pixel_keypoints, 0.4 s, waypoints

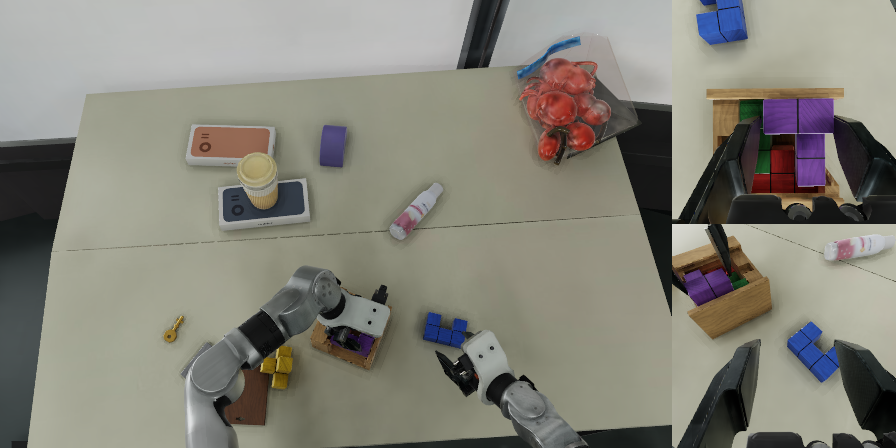R 190 198 940, -49 -40 78, 82 -53 24, 49. L 50 188 986, 49 54 68, -39 84 -39, 47. Camera 1058, -2 -43 -90

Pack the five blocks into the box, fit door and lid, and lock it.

R669751500599701499633663501 L495621511524689512535647507
